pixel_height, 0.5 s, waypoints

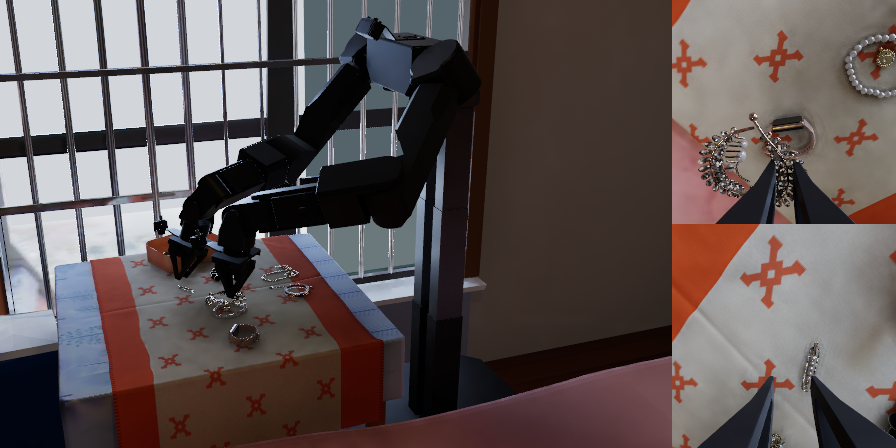R -369 746 1698, -29 95 -9, 39 20 90, 27. L -217 688 1471, -14 99 -1, 36 6 93, 12. Base. Camera 795, 0 34 94, 100 0 0

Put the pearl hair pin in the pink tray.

R187278036501499497501 L232292108500500500493
